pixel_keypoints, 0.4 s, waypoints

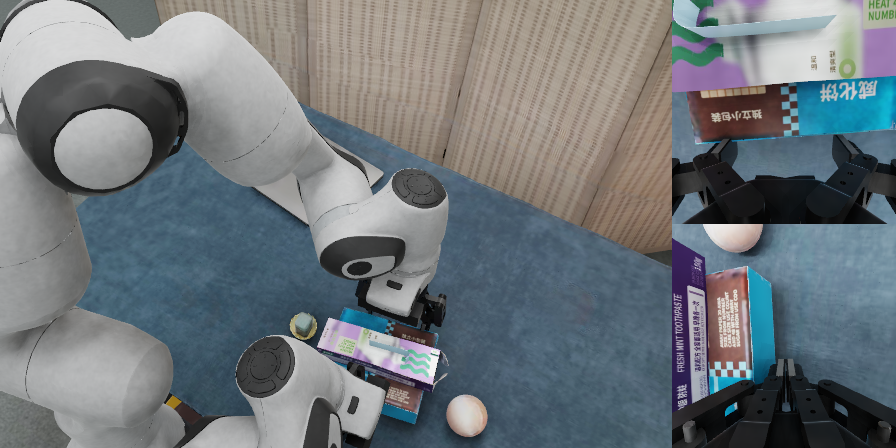R 33 292 904, 33 42 84, -35 89 -30, 1. L 104 158 983, 0 62 78, -92 -31 25, 84. Camera 943, 0 -61 -79

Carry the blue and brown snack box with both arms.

R493736528522749523518763526 L564617508527653508584697502
